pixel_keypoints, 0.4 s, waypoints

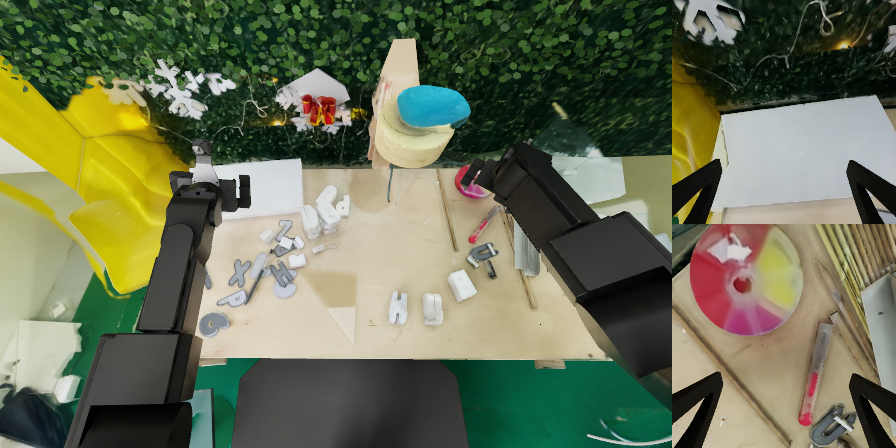R 356 -62 701, 9 29 95, 82 53 -23, 99. L -250 -96 642, -9 -48 87, 99 4 12, 99. Base. Camera 656, -1 -48 -88

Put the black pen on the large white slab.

R688428503639450502686493486 L368468500 B500500500
